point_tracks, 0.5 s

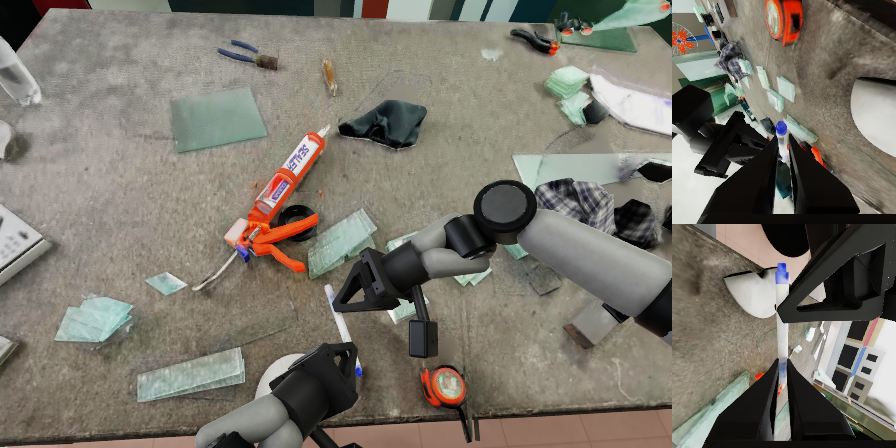R 9 115 484, -76 53 37, -56 -26 -78, 9. L 14 171 453, 51 -20 83, -63 58 52, 12. Camera 606, 5 -54 -84
0: (413.4, 263.4, 0.439)
1: (347.4, 305.4, 0.495)
2: (336.3, 303.9, 0.473)
10: (290.5, 412.2, 0.353)
11: (339.3, 356.8, 0.461)
12: (354.6, 347.7, 0.445)

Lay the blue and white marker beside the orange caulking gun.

0: (415.0, 262.5, 0.439)
1: (355.3, 305.5, 0.509)
2: (330.1, 302.0, 0.458)
10: (292.1, 412.6, 0.353)
11: (343.4, 355.8, 0.458)
12: (353.1, 350.1, 0.447)
